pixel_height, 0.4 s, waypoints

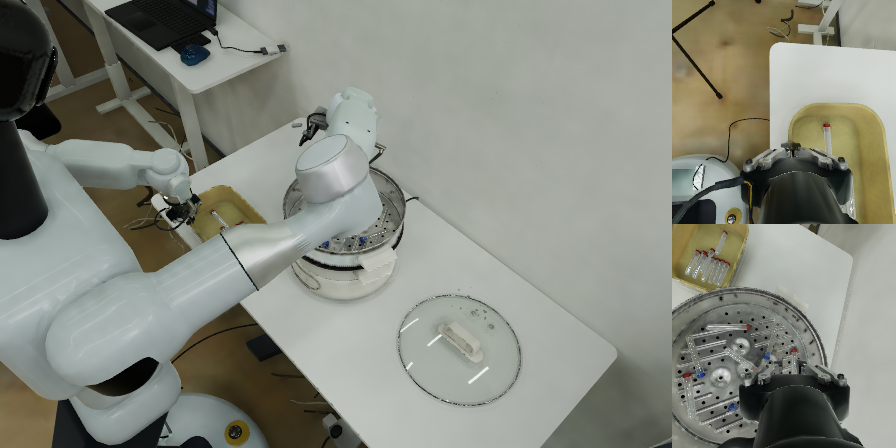R 30 916 932, -1 93 36, 53 -30 79, 23. L -403 1106 948, -6 96 29, 75 -15 64, 4. Camera 1153, 0 76 65, 100 0 0

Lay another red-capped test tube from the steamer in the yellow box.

R365187201493499486499 L191225047500500500496
